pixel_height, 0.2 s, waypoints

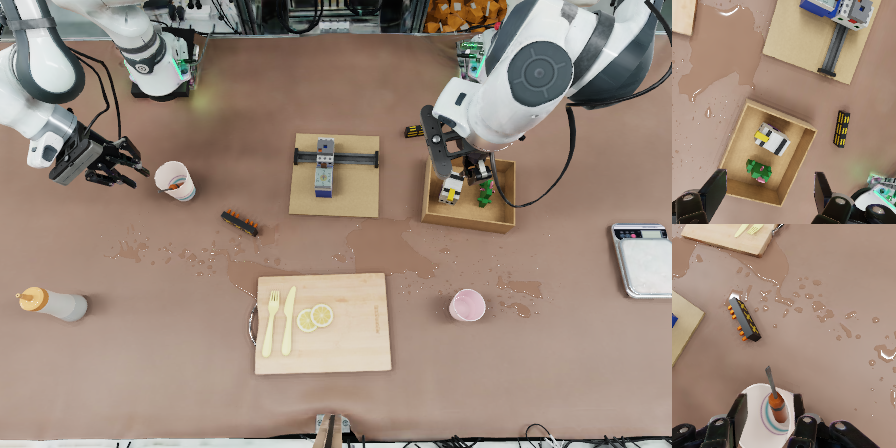R -486 869 433, 48 86 -14, -78 35 -51, 39. L 238 706 399, 4 97 24, -24 -22 94, 70. Camera 1056, -1 94 34, 100 1 0

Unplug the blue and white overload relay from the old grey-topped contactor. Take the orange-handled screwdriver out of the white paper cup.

R140177182495497497501 L426161306507538512500
